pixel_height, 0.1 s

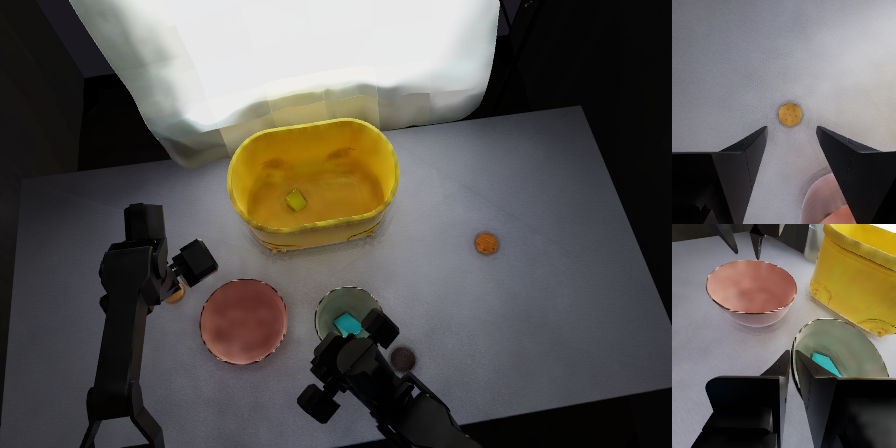R -14 913 191, -51 65 57, 65 -15 75, 5. L -295 935 295, -14 97 19, 81 0 58, 56. Camera 996, 0 91 41, 100 0 0

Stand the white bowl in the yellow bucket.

R330321133500510502495 L168289061500500500501
